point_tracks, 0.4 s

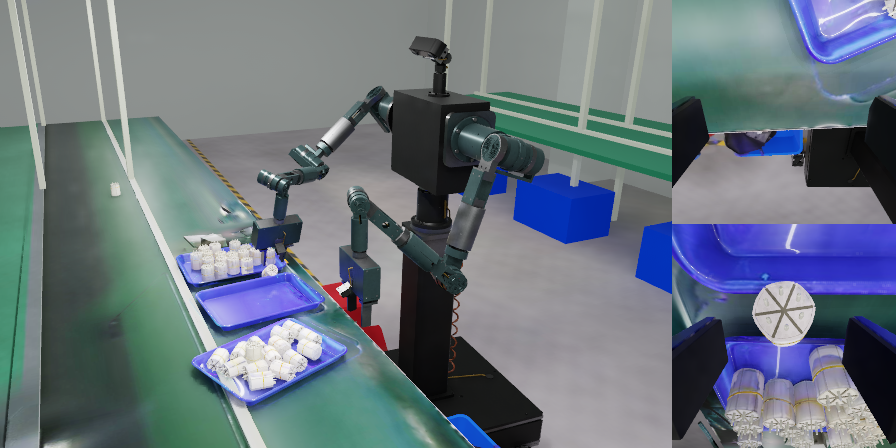R -207 115 2008, -18 80 57, -87 15 -47, 57. L 56 221 1527, 0 93 35, -36 -33 87, 80. Camera 884, 0 -94 -34
0: (277.1, 229.9, 1.939)
1: (283.4, 257.1, 2.026)
2: (261.6, 261.2, 1.990)
10: (359.2, 269.2, 1.485)
11: (351.0, 304.3, 1.571)
12: (366.9, 322.6, 1.484)

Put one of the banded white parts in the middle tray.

0: (276.4, 230.2, 1.942)
1: (282.0, 256.1, 2.033)
2: (261.0, 261.4, 1.993)
